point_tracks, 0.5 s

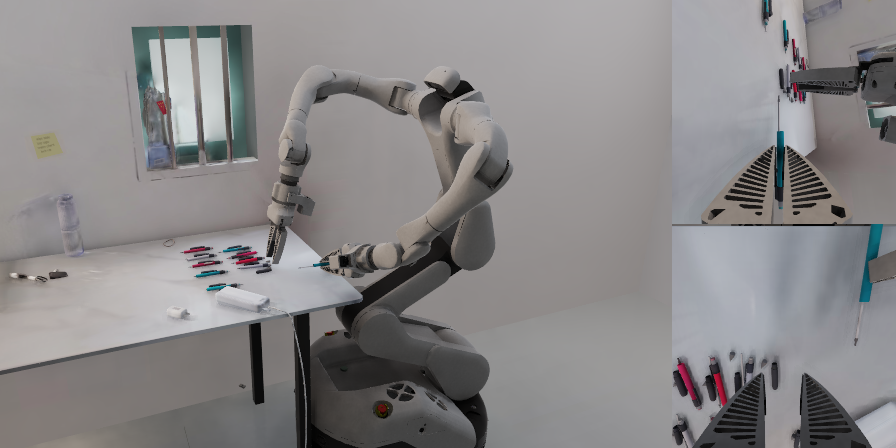R -197 100 1919, -23 94 24, 41 32 -85, 48. L -35 124 1888, -60 13 79, -12 -99 7, 9. Camera 810, 0 -94 -34
0: (281.0, 219.9, 1.890)
1: (269.6, 252.2, 1.949)
2: (276.6, 260.2, 1.890)
10: (348.6, 261.1, 1.794)
11: (324.0, 259.6, 1.889)
12: (325.1, 269.0, 1.887)

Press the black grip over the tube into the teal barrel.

0: (273.7, 223.1, 1.895)
1: (262.8, 255.3, 1.954)
2: (269.8, 263.4, 1.894)
10: (348.6, 261.1, 1.794)
11: (324.2, 261.0, 1.889)
12: (324.9, 267.5, 1.888)
